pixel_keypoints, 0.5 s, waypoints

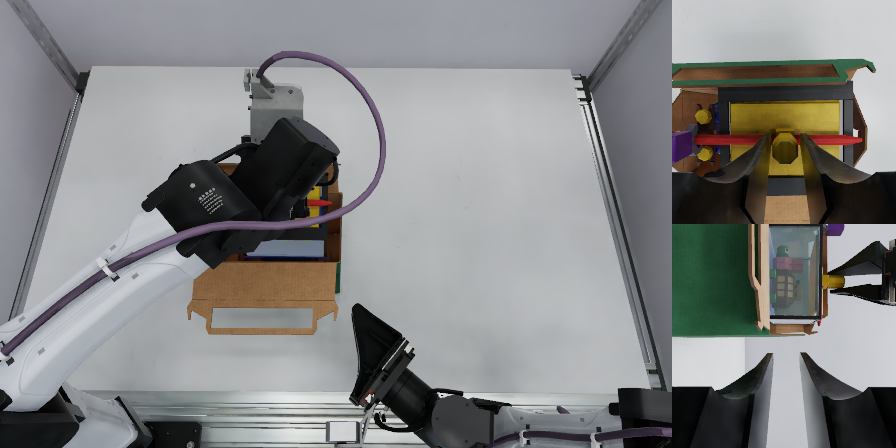R 32 136 680, -76 -59 27, 1 -43 -90, 24. L -76 -44 670, -1 -39 92, 100 3 2, 20. Camera 860, 0 -42 -91

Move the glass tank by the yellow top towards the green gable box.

R591730500522650500523638500 L442528575456478564443478564
